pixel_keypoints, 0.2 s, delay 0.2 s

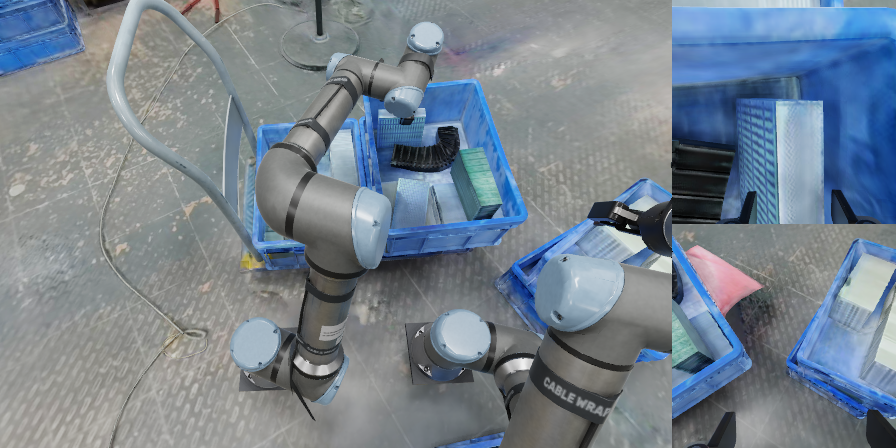R 473 11 597, 25 3 97, 88 41 -24, 88. L 198 -328 1085, 2 22 98, 1 -98 22, 54. Camera 1261, -1 -48 -88

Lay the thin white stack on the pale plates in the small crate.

R835507500752489501826532499 L573302509565324507567353507
